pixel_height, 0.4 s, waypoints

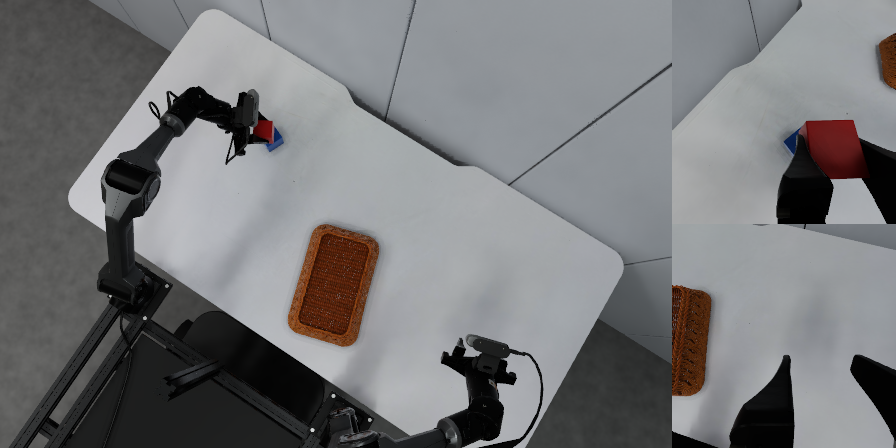R 312 1237 -80, 15 85 51, 96 0 -29, 65. L -188 1327 460, 66 75 -2, -4 1 -100, 46. Camera 1432, 0 99 16, 100 0 0

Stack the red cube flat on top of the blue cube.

R476348195500500500501 L264132104500501500454
